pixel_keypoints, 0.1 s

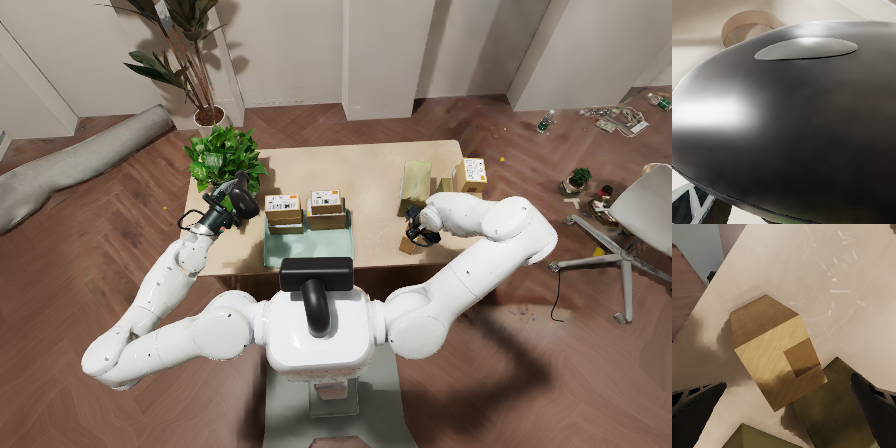R 284 13 1258, -5 21 98, -61 -78 14, 81. L -295 -110 1112, 53 -79 31, 51 59 62, 50. Camera 1256, -2 -49 -87

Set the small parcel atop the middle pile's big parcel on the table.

R599502499596523508572494491 L380492500407451487402443513
